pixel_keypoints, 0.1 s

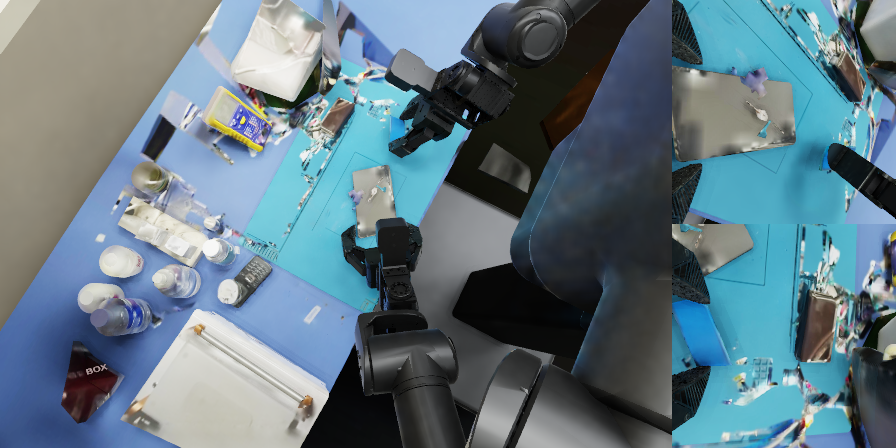R 124 -184 881, -36 5 93, 39 -90 20, 58. L 81 -4 882, -7 -56 82, 100 -9 2, 87. Camera 869, 0 -18 -98

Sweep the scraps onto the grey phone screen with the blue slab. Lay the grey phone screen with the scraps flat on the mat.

R576355493541391497547365488 L549554500568493500512501499
